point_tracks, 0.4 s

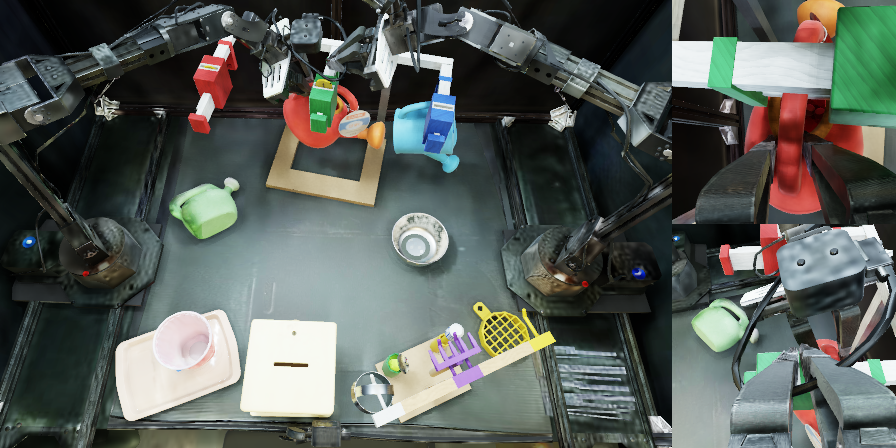R -6 -271 689, -88 3 48, 22 -86 46, 0. L -51 -273 818, 61 24 76, -5 96 -26, 15. Camera 840, 2 -45 -89
0: (400.7, 45.3, 0.632)
1: (331.2, 66.5, 0.684)
2: (333.8, 58.4, 0.693)
10: (266.3, 54.0, 0.727)
11: (310.0, 94.9, 0.814)
12: (311.1, 79.5, 0.823)

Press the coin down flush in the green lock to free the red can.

0: (384.0, 42.0, 0.630)
1: (324.4, 75.8, 0.701)
2: (326.9, 67.4, 0.710)
10: (266.3, 53.7, 0.727)
11: (310.2, 91.3, 0.815)
12: (310.9, 82.5, 0.821)
